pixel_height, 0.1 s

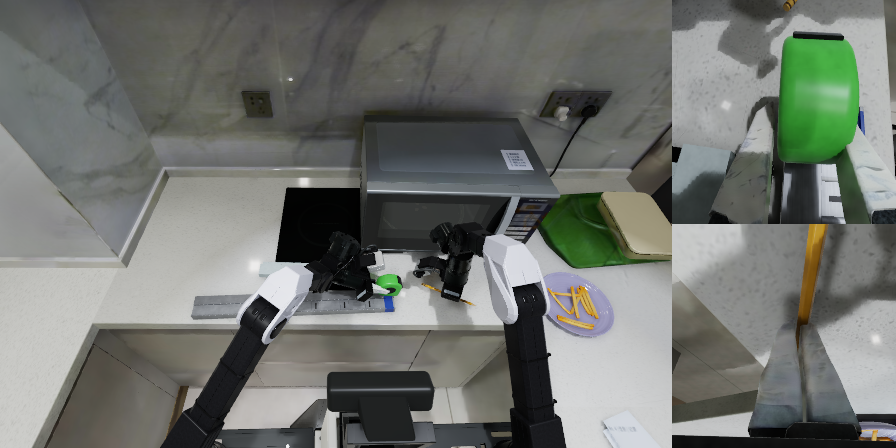R 324 847 450, 14 99 -5, 44 -1 90, 6. L 132 822 463, 85 52 4, 6 -2 -100, 34. Camera 885, 0 77 64, 100 0 0

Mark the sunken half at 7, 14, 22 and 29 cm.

R449299013497499499494 L368279085501493499466
